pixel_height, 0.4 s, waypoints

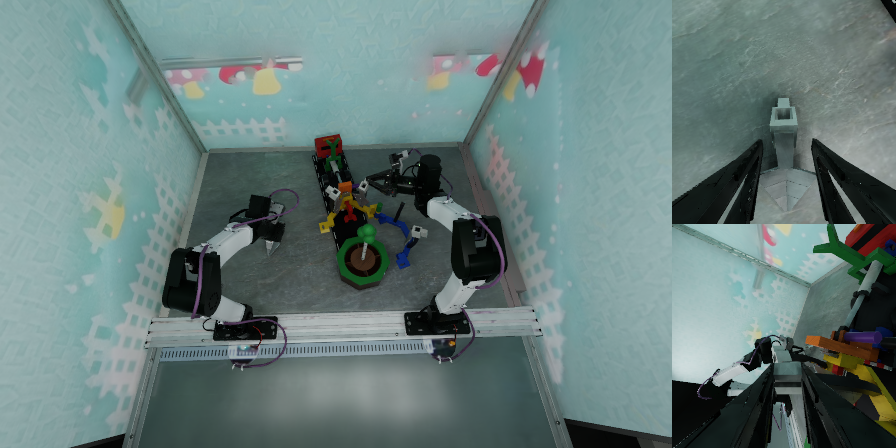R 99 731 556, -96 11 24, 19 93 33, 26. L -229 912 473, 13 89 43, 95 0 -30, 49. Camera 953, -1 88 48, 100 1 0

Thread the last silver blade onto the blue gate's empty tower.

R370182206491499504474 L277228036503499499499
